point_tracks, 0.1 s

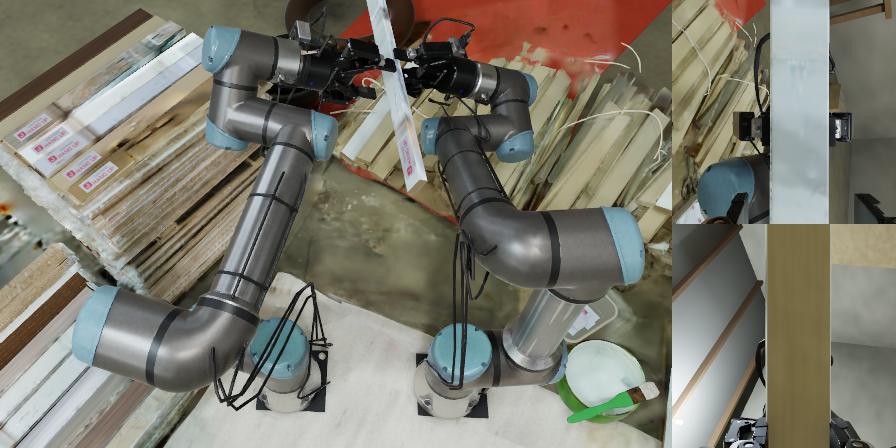R 107 -301 1183, -90 -8 -42, -40 47 79, 42. L 85 -260 1146, 90 7 42, 40 -47 -79, 72. Camera 1418, -2 -54 -84
0: (446.5, 74.4, 1.233)
1: (401.2, 51.8, 1.158)
2: (385.5, 73.8, 1.207)
10: (322.3, 69.1, 1.095)
11: (394.8, 63.7, 1.110)
12: (371.3, 96.4, 1.182)

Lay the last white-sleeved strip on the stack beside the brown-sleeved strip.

0: (446.4, 74.3, 1.233)
1: (396.0, 59.1, 1.174)
2: (390.4, 66.9, 1.191)
10: (331.3, 70.9, 1.103)
11: (403.2, 65.5, 1.118)
12: (379.2, 98.1, 1.191)
